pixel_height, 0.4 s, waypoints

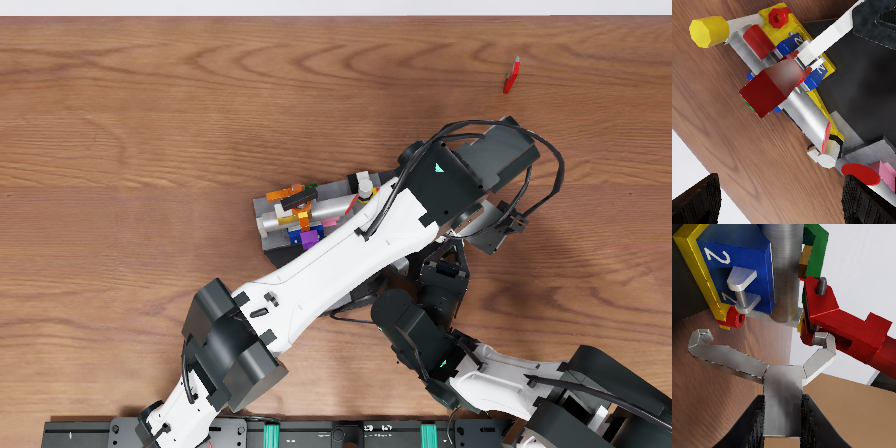R 181 810 238, 37 24 90, -1 -96 26, 18. L 140 709 289, 11 90 41, -53 41 -74, 59. Camera 908, 0 95 32, 100 0 0

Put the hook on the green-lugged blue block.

R455246103501500501482 L437192198500500500501
